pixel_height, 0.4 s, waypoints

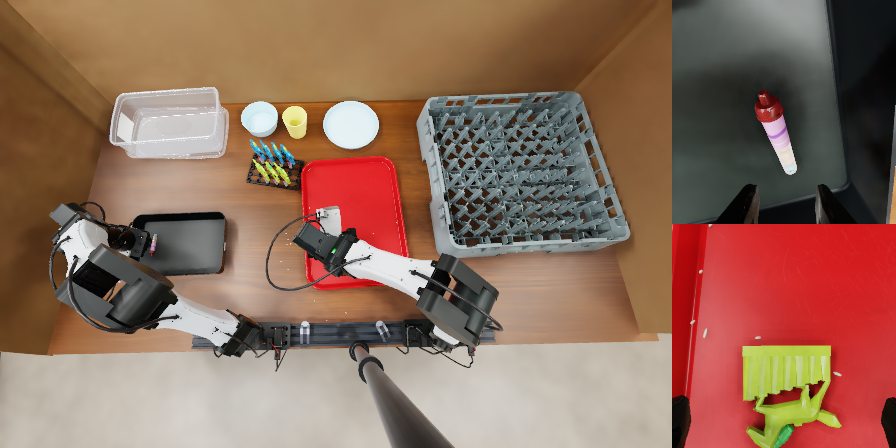R -13 837 230, -6 87 49, 99 -1 13, 87. L -539 835 218, -6 98 21, -97 -10 21, 28. Camera 895, 0 95 31, 100 0 0

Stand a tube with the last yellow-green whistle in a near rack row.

R330234036500499498501 L143242059499500500501
